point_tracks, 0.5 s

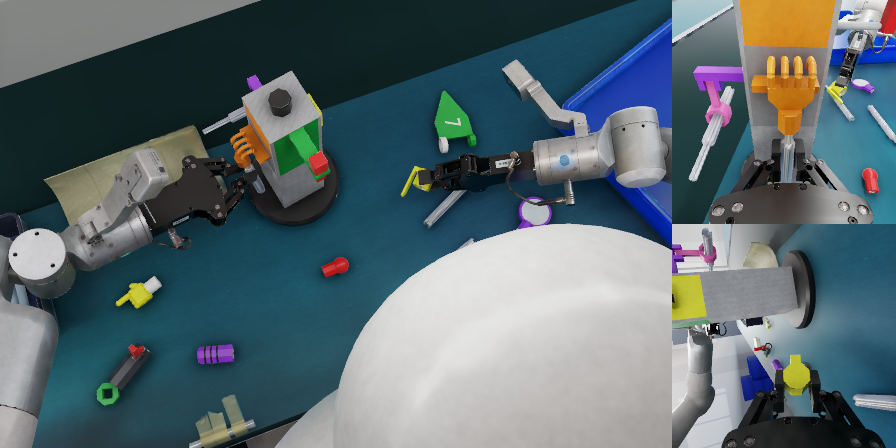R 127 -59 1007, -94 13 31, 34 23 91, 21. L -113 -63 939, 84 -43 33, 52 83 -23, 11. Camera 1034, 0 -27 -96
0: (524.7, 165.5, 0.970)
1: (428.7, 175.0, 0.988)
2: (435.6, 184.0, 1.026)
10: (154.4, 214.1, 0.899)
11: (250.1, 182.7, 0.935)
12: (237.8, 162.3, 0.942)

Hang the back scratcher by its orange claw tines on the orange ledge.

0: (524.7, 165.6, 0.970)
1: (430.5, 177.5, 0.998)
2: (433.9, 181.8, 1.017)
10: (158.2, 210.3, 0.902)
11: (251.0, 176.4, 0.942)
12: (243.1, 163.3, 0.947)
